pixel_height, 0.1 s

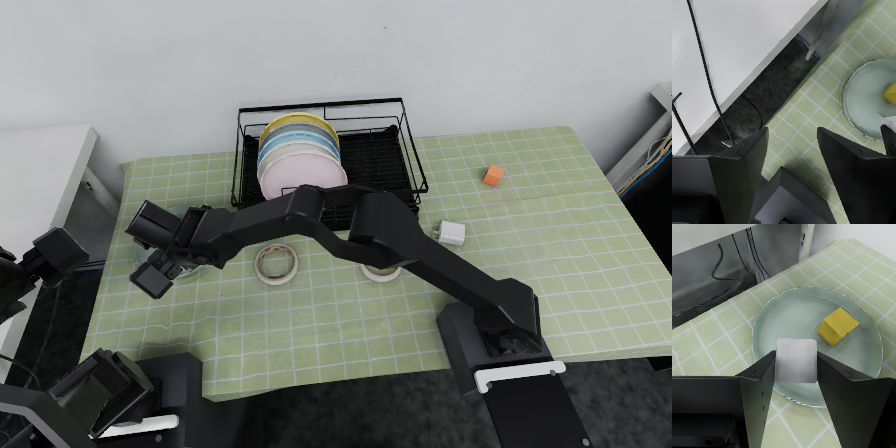R -330 636 347, -60 72 36, 52 1 85, 29. L -462 522 212, -26 94 22, 67 1 75, 44. Camera 711, -1 84 54, 100 1 0

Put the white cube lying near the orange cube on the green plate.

R161243072502494501471 L036294189500500500501
